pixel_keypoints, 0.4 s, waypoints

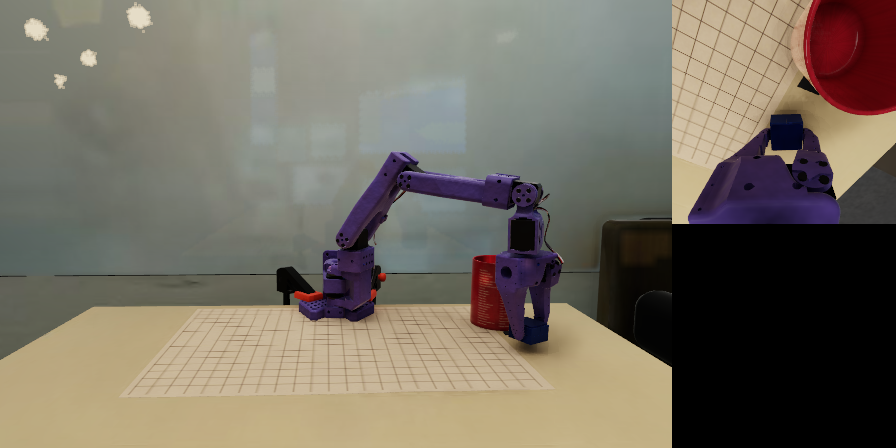R 223 119 553, 2 99 12, 87 -8 49, 31. Camera 213, 0 -99 -12

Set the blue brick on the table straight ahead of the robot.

R693473498686630509698625482
